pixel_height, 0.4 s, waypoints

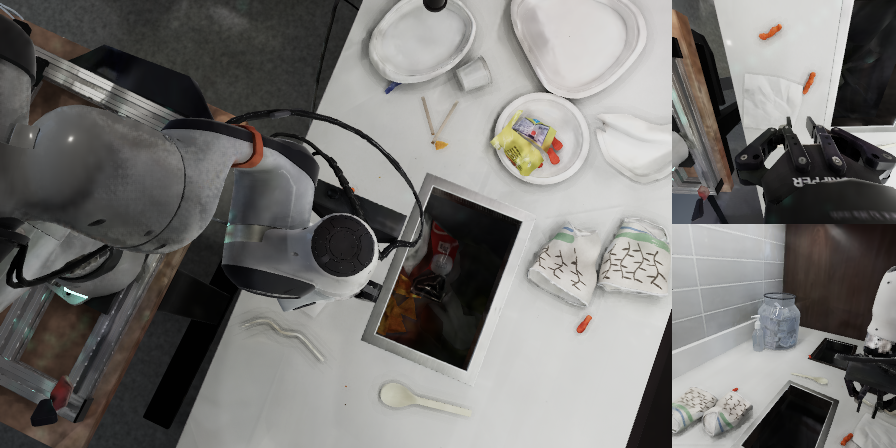R -6 1207 104, -4 100 -3, 92 2 -40, 32. Camera 1271, 0 99 16, 100 0 0

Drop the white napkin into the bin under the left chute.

R333285011503520496501
